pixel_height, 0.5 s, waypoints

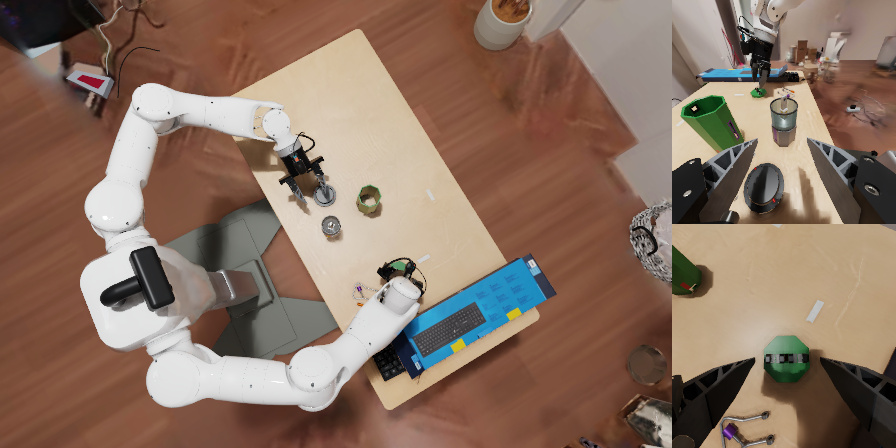R 204 1349 24, 16 94 31, 88 0 -48, 82. L -63 1271 267, 44 50 -74, -86 1 -51, 60. Camera 1407, 0 99 14, 100 0 0

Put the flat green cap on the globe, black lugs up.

R398273021500500500501 L315195136500500500499
